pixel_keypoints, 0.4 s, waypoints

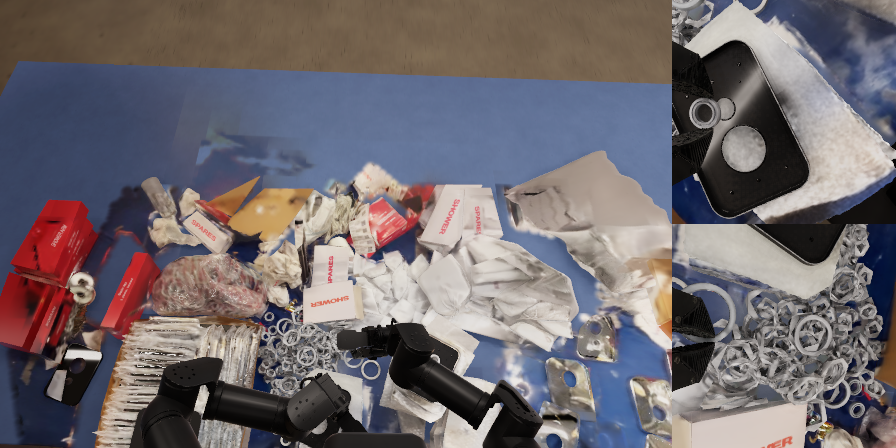R 51 365 1407, -37 34 86, -6 -94 35, 5. L -34 490 1301, -7 43 90, -78 54 -32, 30. Camera 1527, 1 -49 -87

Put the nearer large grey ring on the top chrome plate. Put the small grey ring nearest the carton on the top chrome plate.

R535673489518686491517678488 L492762506483776507496761504
